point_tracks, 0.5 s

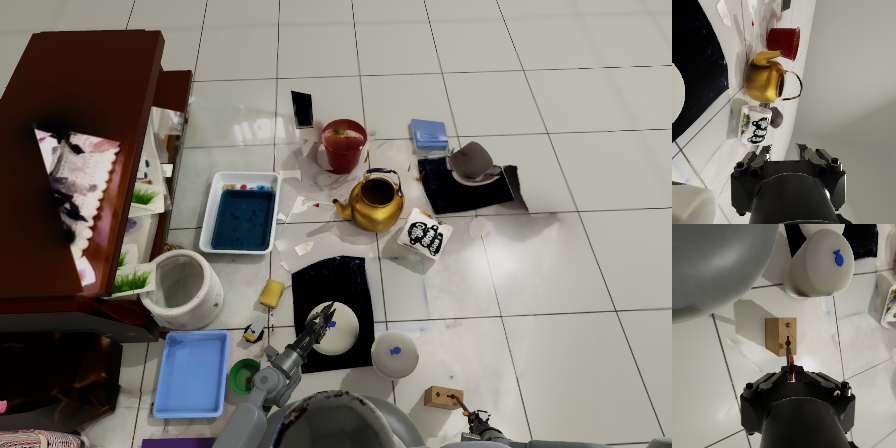R 378 539 1154, 6 10 99, 14 -99 10, 5. L -11 259 1258, 57 -60 56, -9 -73 -68, 36. Camera 1542, 0 -48 -88
0: (482.5, 431.8, 1.035)
1: (469.3, 419.3, 1.153)
2: (470.2, 410.2, 1.155)
10: (308.8, 337.4, 1.191)
11: (331.7, 302.7, 1.239)
12: (333.4, 313.4, 1.277)

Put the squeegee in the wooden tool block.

0: (477.9, 427.4, 1.044)
1: (464.9, 414.8, 1.162)
2: (465.6, 407.5, 1.164)
10: (308.8, 337.4, 1.191)
11: (331.7, 302.6, 1.239)
12: (333.4, 313.3, 1.277)
